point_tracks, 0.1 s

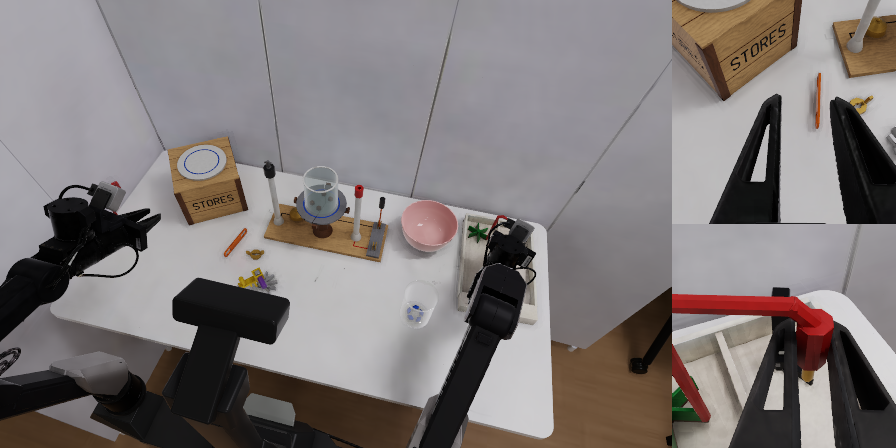R 465 25 1062, 62 -51 60, 77 51 -37, 14. L -382 -18 866, 37 -42 83, 91 33 -25, 28. Camera 965, 0 -59 -81
0: (502.2, 260.5, 0.991)
1: (514.3, 230.4, 1.069)
2: (526.9, 237.4, 1.056)
10: (101.1, 241.7, 0.766)
11: (159.4, 219.1, 0.860)
12: (140.8, 211.7, 0.871)

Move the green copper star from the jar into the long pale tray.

0: (501.9, 261.0, 0.992)
1: (511.1, 229.3, 1.073)
2: (529.5, 239.6, 1.055)
10: (101.3, 241.8, 0.766)
11: (159.7, 219.3, 0.860)
12: (140.7, 211.7, 0.872)
